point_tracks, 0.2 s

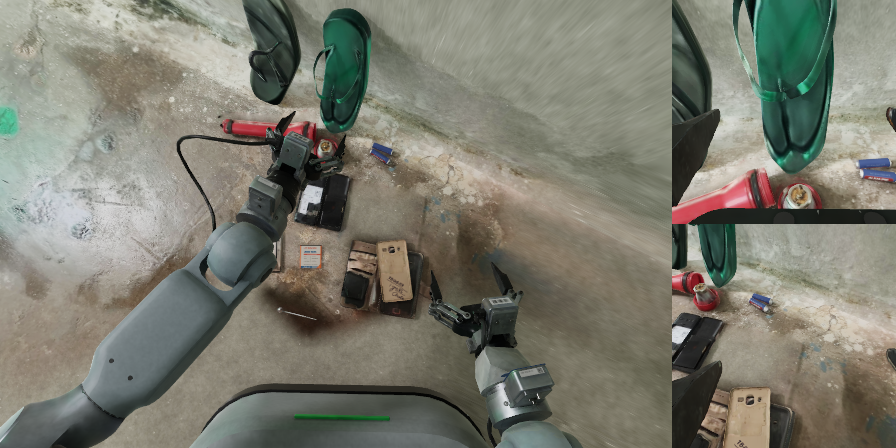R 212 72 664, -11 -74 67, 99 -13 1, 101. L -28 -186 721, 38 -79 49, 91 42 -3, 101. Camera 908, -2 -11 -99
0: (486.7, 331.7, 0.584)
1: (425.6, 271.5, 0.663)
2: (496.2, 261.8, 0.664)
10: (292.5, 170.3, 0.663)
11: (350.5, 136.8, 0.719)
12: (290.8, 109.9, 0.723)

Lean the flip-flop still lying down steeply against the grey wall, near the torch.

done
